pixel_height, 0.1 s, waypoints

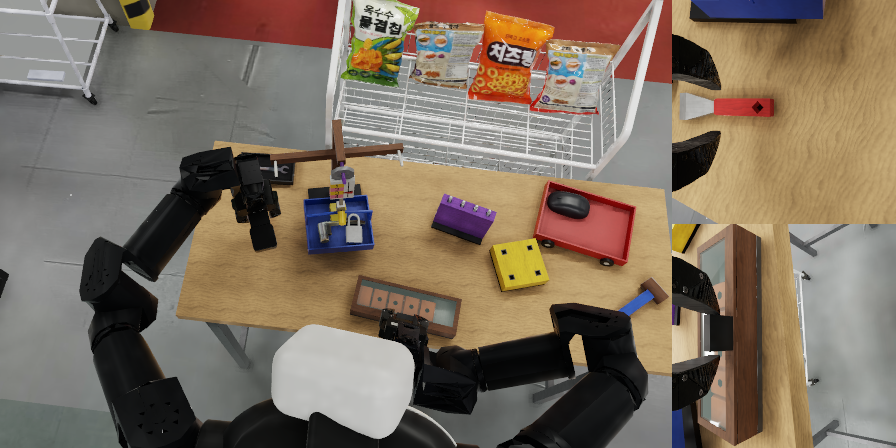R 168 1268 328, 14 82 56, -97 0 24, 42. L -156 1264 557, -3 99 14, -98 0 -22, 47. Camera 1328, 1 92 39, 100 -2 0

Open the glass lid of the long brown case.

R404316058500500500486 L260217064500500500501
